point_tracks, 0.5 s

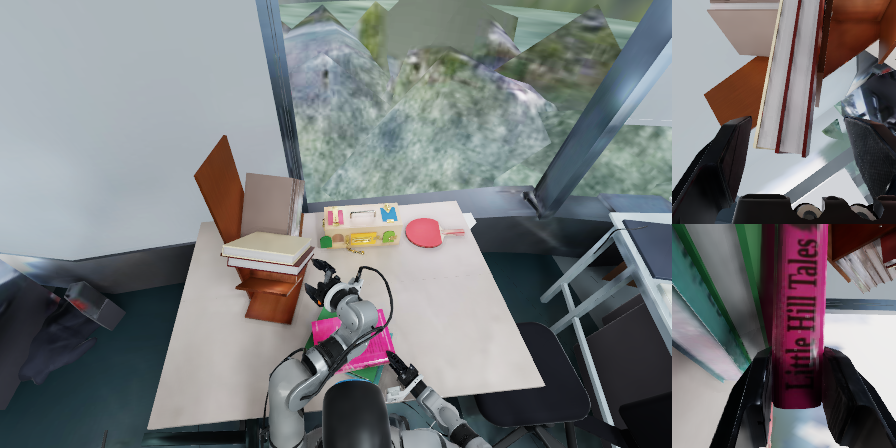R 160 398 926, -62 -58 53, -4 -65 -76, 28. L -57 117 715, -61 -38 70, -26 93 27, 61. Camera 1044, -3 -65 -76
0: (419.0, 389.3, 0.862)
1: (388.0, 357.7, 0.944)
2: (389.4, 352.5, 0.908)
10: (343.7, 302.7, 0.631)
11: (307.6, 289.2, 0.726)
12: (315.9, 258.7, 0.704)

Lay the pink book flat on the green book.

0: (419.0, 389.3, 0.862)
1: (387.7, 358.4, 0.948)
2: (389.6, 351.8, 0.903)
10: (323.2, 301.9, 0.628)
11: (290.4, 287.9, 0.724)
12: (298.0, 257.2, 0.701)
